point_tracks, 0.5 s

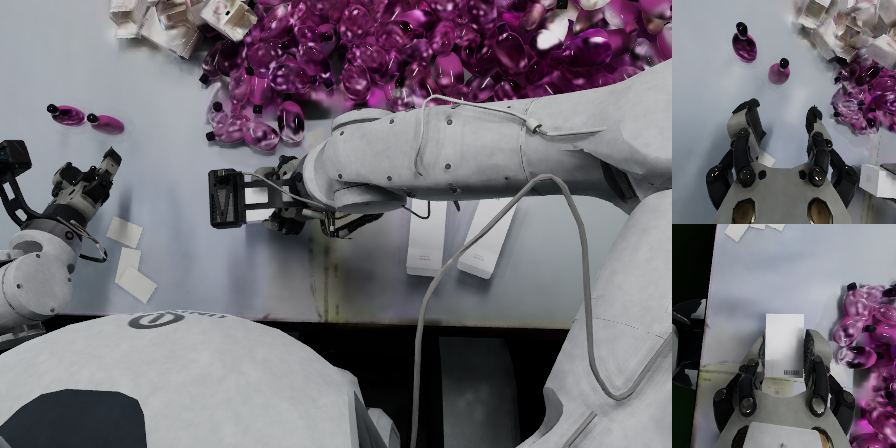R -96 -29 839, -54 15 83, -8 -99 13, 51. L -350 -84 877, 8 -69 72, 83 -35 -43, 60. Camera 854, -21 -11 -97
0: (311.5, 186.3, 0.740)
1: (269.5, 228.7, 0.835)
2: (266.3, 178.9, 0.844)
10: (63.9, 223.0, 0.791)
11: (115.5, 155.6, 0.860)
12: (79.8, 177.1, 0.895)

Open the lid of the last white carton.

0: (307.8, 186.5, 0.728)
1: (258.2, 226.6, 0.817)
2: (255.6, 178.4, 0.825)
10: (48.1, 211.0, 0.760)
11: (115.8, 153.3, 0.837)
12: (90.1, 184.7, 0.880)
